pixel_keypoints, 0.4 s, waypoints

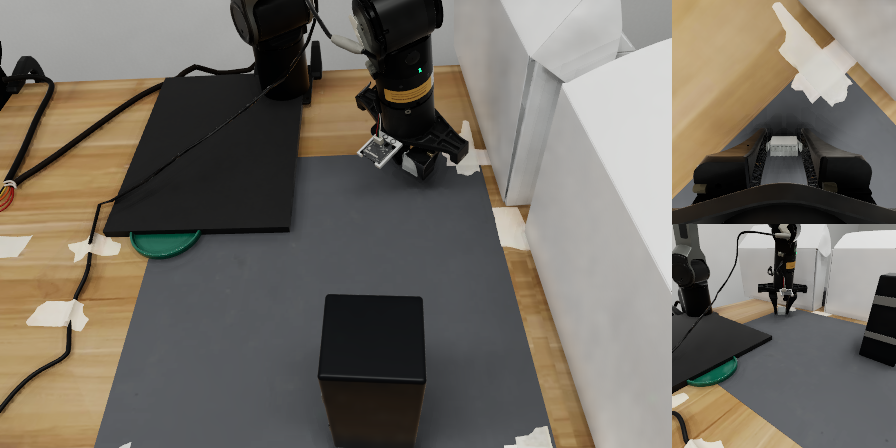R 95 -77 613, 21 48 85, 71 53 -47, 31. Camera 447, -7 -63 -77

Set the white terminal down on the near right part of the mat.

R542260452549370448562382470
